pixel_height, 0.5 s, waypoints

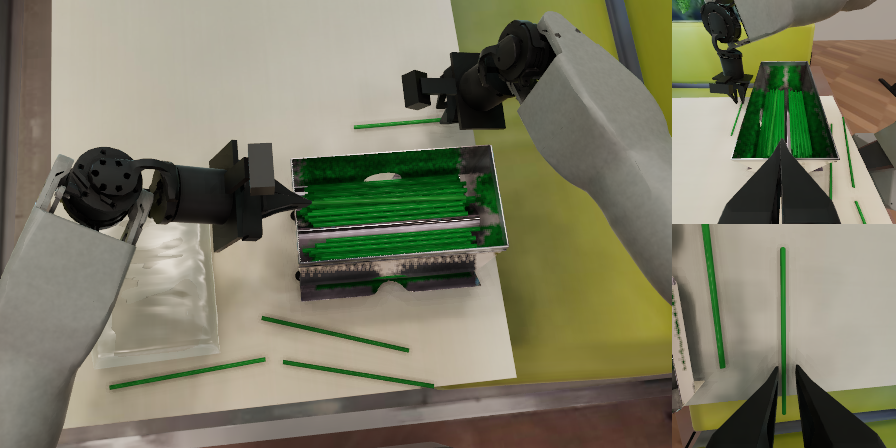R 198 821 399, -27 96 10, -11 -13 99, 20. L -7 673 214, 88 47 9, 9 2 -100, 0. Camera 844, 5 96 27, 100 -5 0

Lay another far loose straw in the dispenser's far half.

R444116009501500499502 L299207159497497503500
